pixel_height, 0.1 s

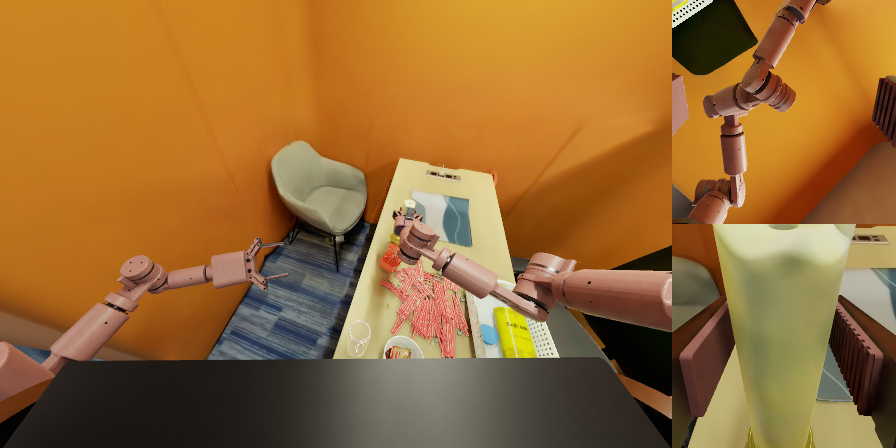R 282 587 624, 28 35 90, 96 0 -30, 42. L -143 510 347, 97 0 22, -19 -57 80, 81. Base. Camera 794, 0 73 69, 100 0 0

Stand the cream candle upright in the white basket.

R407210212500500500491 L286259285500500500501
